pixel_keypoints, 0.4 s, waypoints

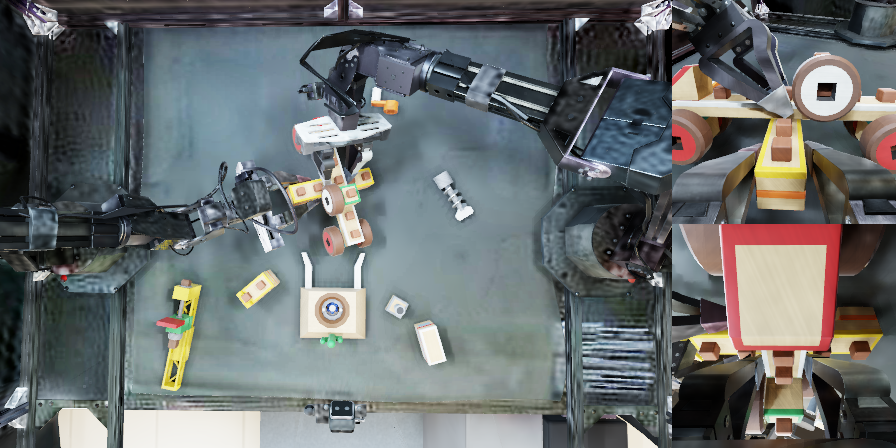R 3 -81 620, -14 66 74, 89 -24 38, 31. L -48 -56 637, 87 -30 39, 34 94 -5, 31. Camera 700, -2 -4 -100

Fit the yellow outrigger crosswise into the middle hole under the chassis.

R511343528496434536507431517 L408480490477458486473442483
